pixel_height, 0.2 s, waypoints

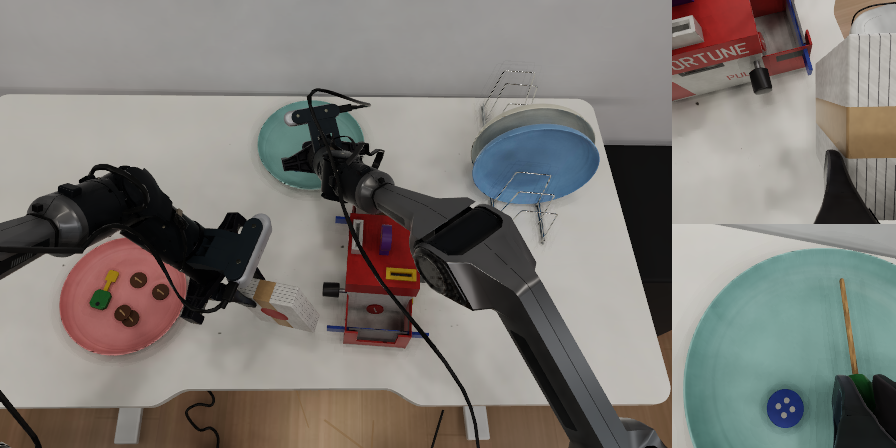R -17 807 553, -17 71 68, 97 -1 25, 14. L -98 673 236, 51 85 -15, -29 1 -96, 28. Camera 854, 2 90 44, 100 -2 0

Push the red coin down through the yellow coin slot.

R315144032500499501486 L251290181501499501489
